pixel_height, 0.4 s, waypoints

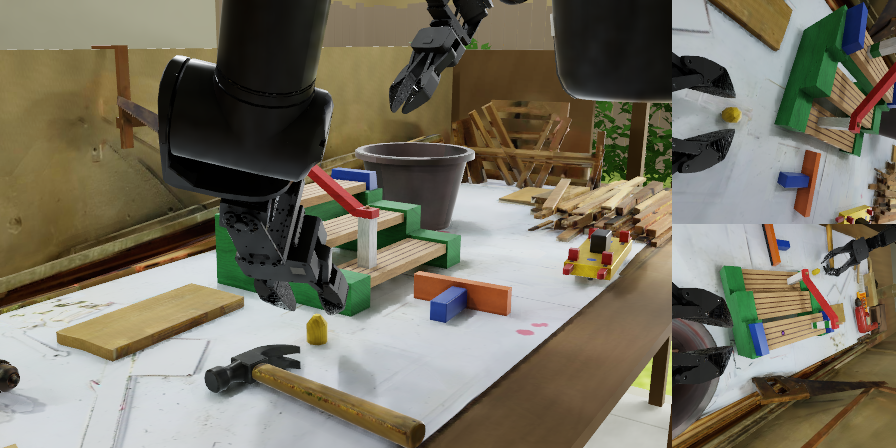R 115 112 1352, -51 75 -43, -65 0 76, 23. L -29 300 835, 18 70 69, 96 1 -27, 40. Camera 351, 0 23 97, 100 0 0

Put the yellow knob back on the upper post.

R401107238500500500501 L317331013500501500505
